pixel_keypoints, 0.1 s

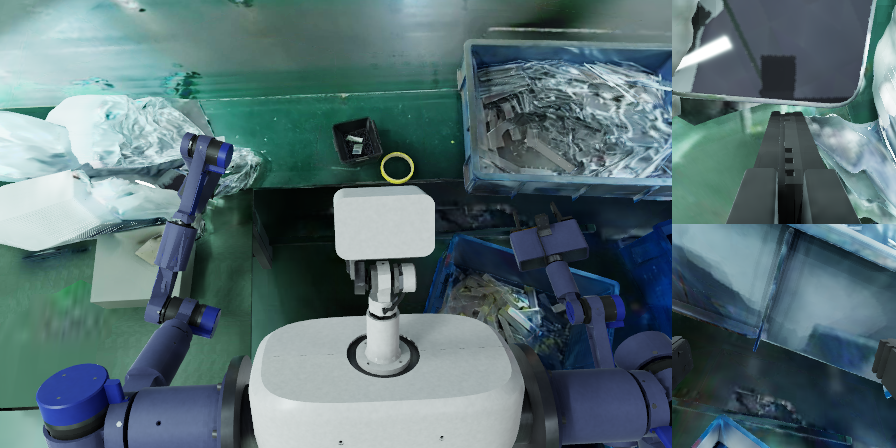R 487 -29 1202, -2 -74 67, 94 -24 -23, 82. L -331 -76 1293, -8 32 95, 38 -87 32, 0. Camera 1218, -1 -35 -94

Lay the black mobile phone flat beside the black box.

R712539500676490500719475500 L367428500377450500374460500
